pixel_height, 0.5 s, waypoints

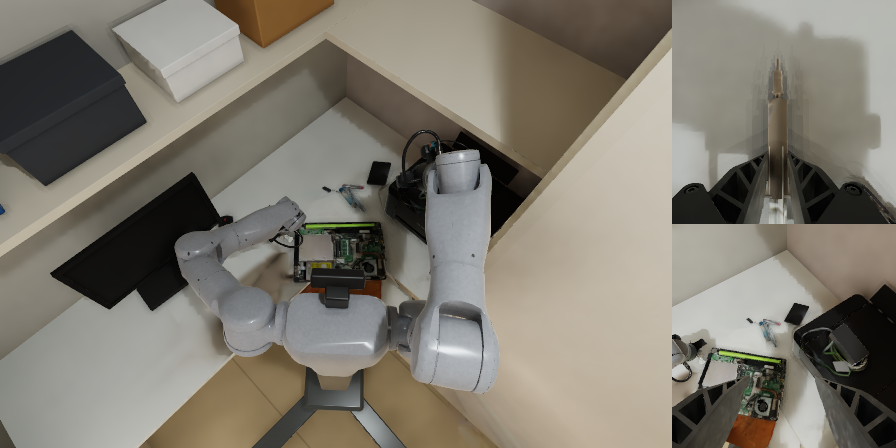R 201 784 544, -10 82 57, 98 0 18, 49. L -201 1297 645, -24 95 21, 63 -1 77, 13. Camera 1317, 0 88 47, 100 0 0

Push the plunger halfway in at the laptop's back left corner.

R384196427505464507454 L276226076498494473487
